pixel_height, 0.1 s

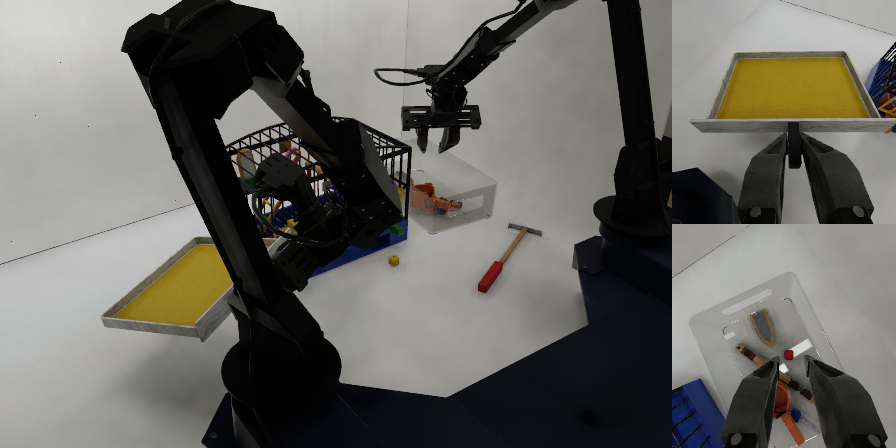R 194 565 1289, -2 87 50, 100 0 4, 27. L -89 499 727, -67 68 30, 40 0 92, 12. Camera 668, 0 50 87, 100 0 0

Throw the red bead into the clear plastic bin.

R436146119501497500501 L265280169500500500488
